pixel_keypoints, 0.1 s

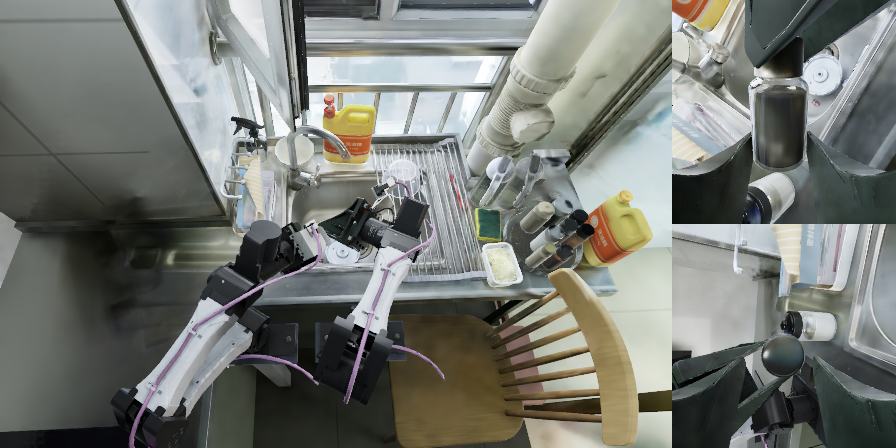R -17 11 864, -80 -36 47, 37 32 87, 60. L -86 44 878, 54 -33 77, 51 86 2, 44. Camera 962, 2 -48 -88

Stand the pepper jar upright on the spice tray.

R533537504484497506498516510 L430559500466533500462523501
